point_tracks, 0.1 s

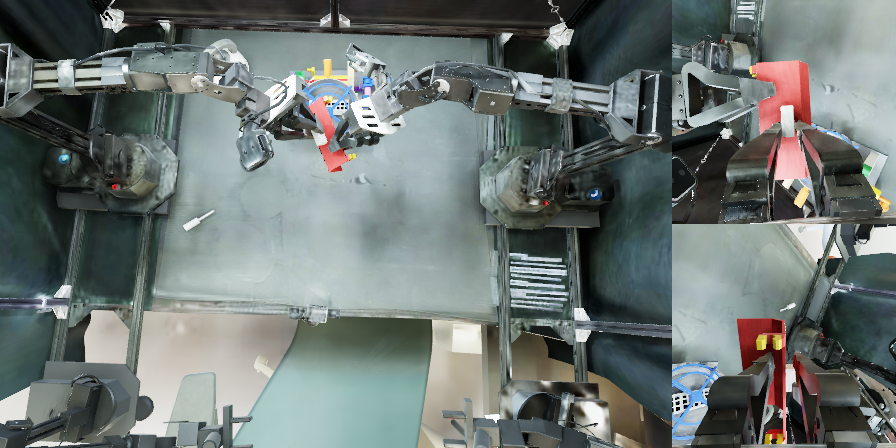R 3 -141 762, -72 33 61, -59 19 -79, 17. L -38 -168 765, 70 29 65, -71 32 62, 12. Camera 1016, 0 -18 -98
0: (390.5, 113.7, 0.689)
1: (343.3, 145.7, 0.777)
2: (331.5, 146.6, 0.748)
10: (261.1, 99.7, 0.687)
11: (309.4, 135.5, 0.775)
12: (321.3, 127.5, 0.755)

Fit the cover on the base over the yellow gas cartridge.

0: (396.4, 110.3, 0.682)
1: (348.2, 143.0, 0.770)
2: (336.2, 143.7, 0.741)
10: (261.1, 99.6, 0.687)
11: (311.6, 133.9, 0.771)
12: (319.1, 128.8, 0.758)
